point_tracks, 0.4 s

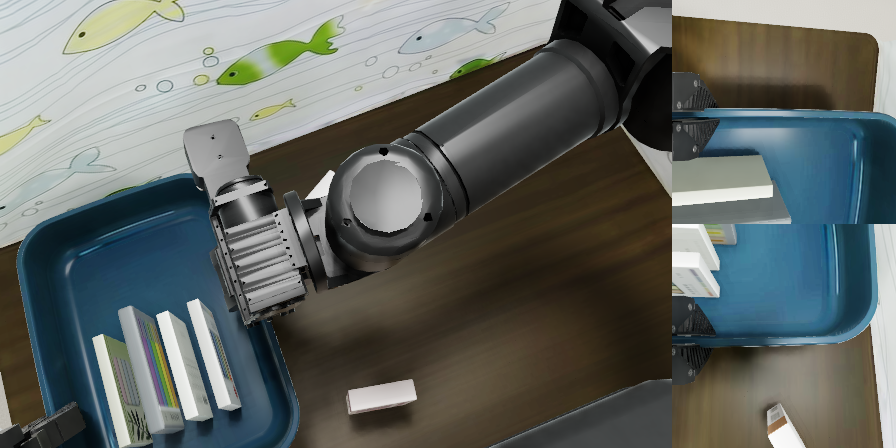R -96 80 639, -20 28 94, 91 -30 28, 6. L -289 209 590, 1 1 100, 92 -40 -1, 6. Camera 766, 0 -35 -94
0: (260.0, 273.0, 0.526)
1: (242.1, 297.2, 0.635)
2: (263.3, 289.8, 0.642)
10: (-5.3, 467.7, 0.470)
11: (76.7, 414.8, 0.590)
12: (54.7, 424.4, 0.590)

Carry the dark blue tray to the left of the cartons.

0: (258.3, 290.9, 0.573)
1: (244.5, 310.1, 0.683)
2: (259.9, 304.6, 0.689)
10: (15.7, 469.1, 0.517)
11: (85.9, 421.3, 0.636)
12: (70.1, 428.3, 0.637)
